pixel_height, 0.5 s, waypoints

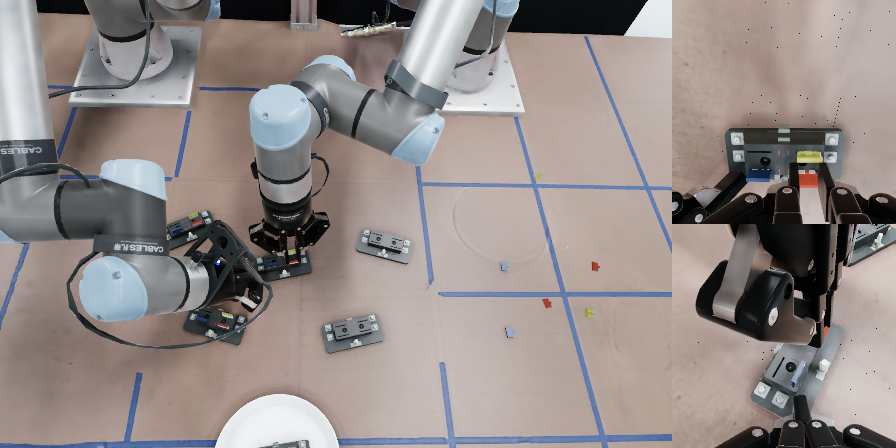R -88 778 341, 47 78 42, 66 0 -75, 0. L -32 758 375, 4 99 -16, 97 0 24, 16. Camera 798, 5 86 50, 100 -6 0

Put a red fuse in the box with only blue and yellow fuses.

R259276020500500500501 L292254041500500500515
